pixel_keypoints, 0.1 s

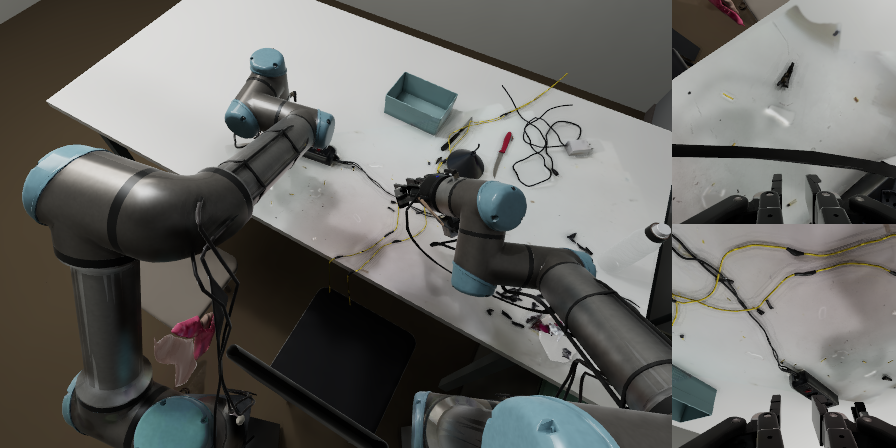R 159 -88 889, -35 -20 91, -87 42 -25, 29. L -147 -197 1089, 0 47 88, -43 -80 43, 23. Camera 952, 2 -49 -87

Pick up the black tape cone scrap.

R598453500578436501558450499 L421380500429412502428434496
